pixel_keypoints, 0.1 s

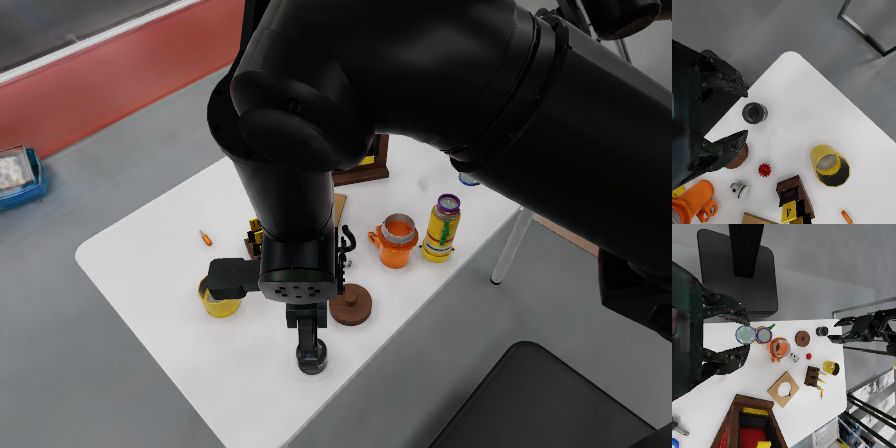R 241 -88 846, -38 80 47, -63 -60 49, 40. L -40 191 771, 0 64 77, -1 -77 64, 65. Camera 789, 0 -63 -77

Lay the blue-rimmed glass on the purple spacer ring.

R667340496634436508626426485 L472620499476639501475715497
